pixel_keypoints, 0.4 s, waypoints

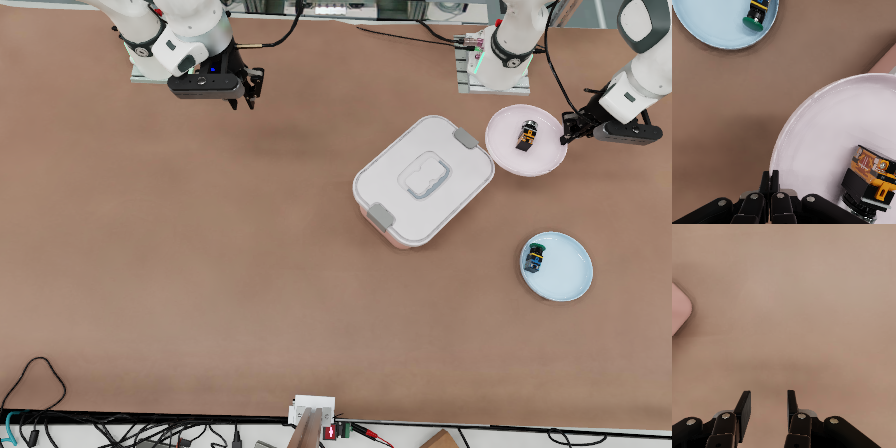R -194 -252 835, 10 33 94, -99 -2 11, 34. L 534 -197 931, -15 32 93, -99 -6 -14, 4. Camera 1052, 1 -31 -95

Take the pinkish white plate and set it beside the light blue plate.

R386258499419317500397319499 L813342552767383547773383546
